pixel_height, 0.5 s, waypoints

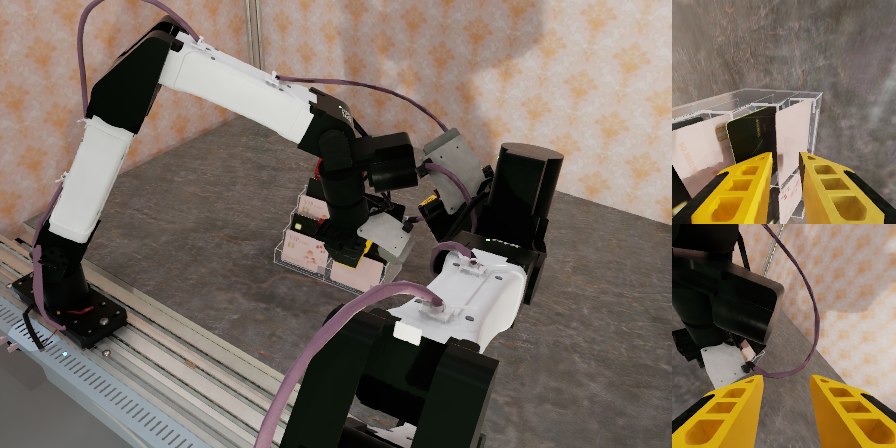R 146 378 616, -15 22 96, 84 -48 24, 40. L 37 552 722, 17 96 24, -48 29 -82, 23. Camera 617, 0 57 82, 100 0 0

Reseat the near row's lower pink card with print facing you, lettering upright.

R452194239500500500501 L357257055500500503501
